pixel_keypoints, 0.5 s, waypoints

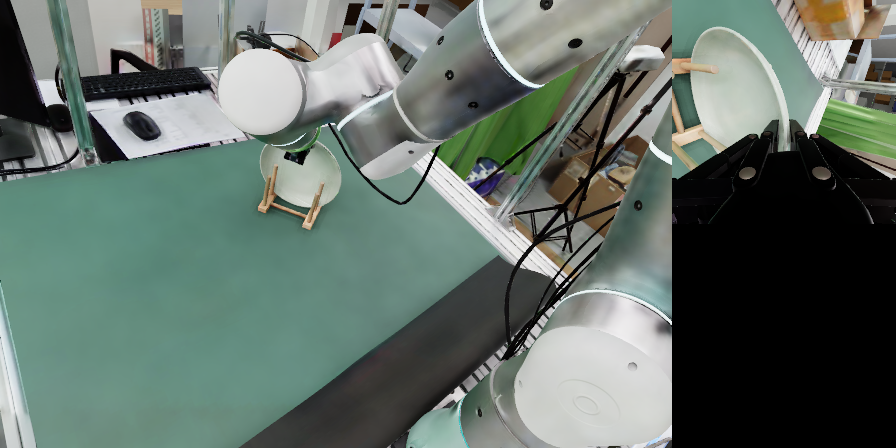R -58 -183 923, 7 -7 100, 36 -93 -9, 8. Camera 718, 23 -68 -69

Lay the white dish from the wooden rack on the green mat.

R464350454472364459476350458
